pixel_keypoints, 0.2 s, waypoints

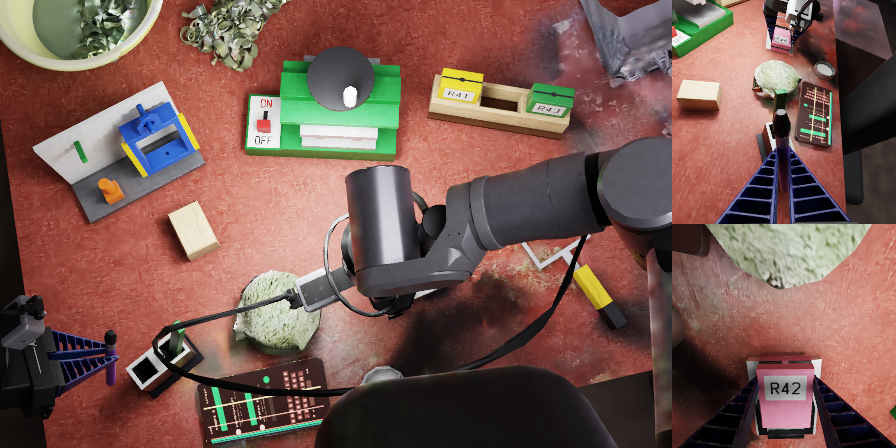R 57 67 1096, -2 24 97, -38 -90 21, 54. L -264 151 973, 81 -6 58, 39 80 -46, 11. Camera 1120, 0 -23 -97

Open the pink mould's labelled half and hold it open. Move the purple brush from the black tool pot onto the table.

R551549500548594504538559496 L170681510273684524268665520
